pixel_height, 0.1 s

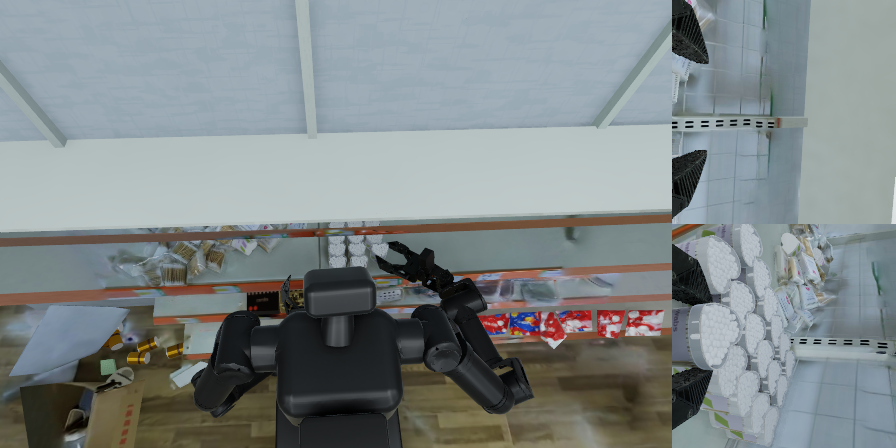R 163 1210 592, -76 26 60, 62 0 78, 53. L -109 1186 495, 1 -50 87, 100 -1 -2, 78. Camera 1289, 0 87 50, 100 0 0

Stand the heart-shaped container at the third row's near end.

R378250064496496502489 L302273103500500500501
